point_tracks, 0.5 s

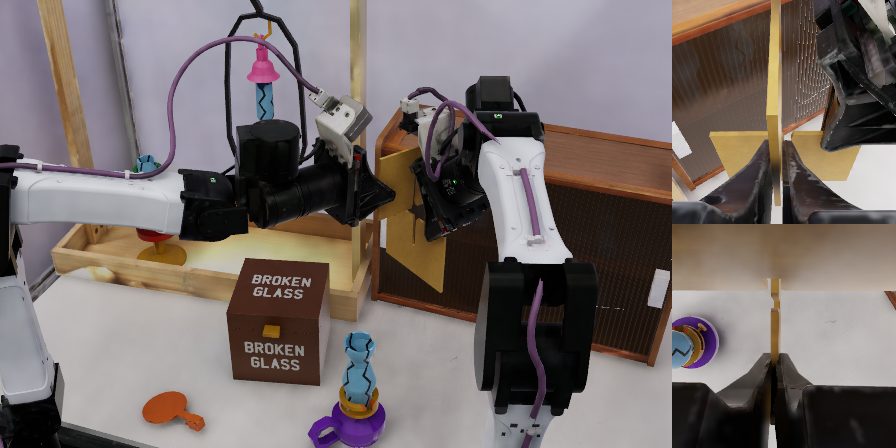R 129 6 1054, -40 27 88, 82 -32 47, 4. L 64 -45 1024, 82 -28 50, 57 45 -68, 4. Camera 884, 0 -83 -55
0: (480.9, 202.9, 0.949)
1: (424.6, 231.5, 1.049)
2: (438.0, 225.8, 1.060)
10: (308.6, 214.7, 0.964)
11: (390.3, 193.9, 1.016)
12: (379.2, 186.2, 1.032)

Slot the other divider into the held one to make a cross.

0: (480.9, 202.8, 0.949)
1: (425.7, 230.9, 1.050)
2: (437.0, 226.1, 1.059)
10: (310.6, 220.7, 0.965)
11: (391.5, 199.8, 1.019)
12: (382.2, 193.4, 1.032)
